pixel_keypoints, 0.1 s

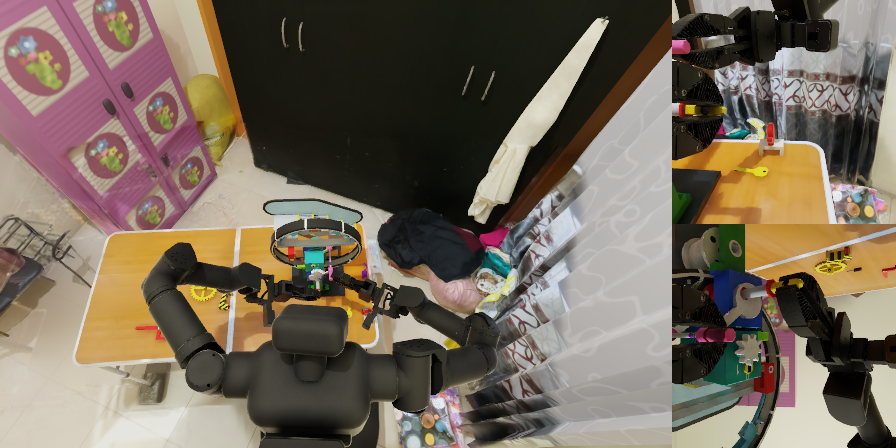R -5 192 1358, -90 -37 21, 2 -53 -85, 14. L -73 266 1372, 89 20 42, -46 48 75, 10. Camera 1521, 2 -52 -85

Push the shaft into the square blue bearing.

R528598500498579496499576504 L450599502480606499481603506
